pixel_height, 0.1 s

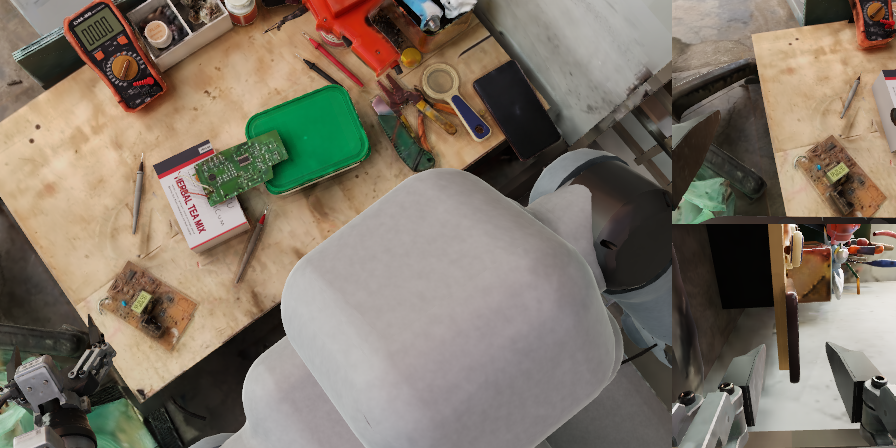R 358 1362 302, -52 1 85, 0 -100 0, 42. L -372 1109 29, -32 58 75, 92 -2 40, 101. Camera 1368, 0 99 15, 100 0 0

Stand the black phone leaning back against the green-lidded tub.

R549167006500500500501 L055329259500502500460
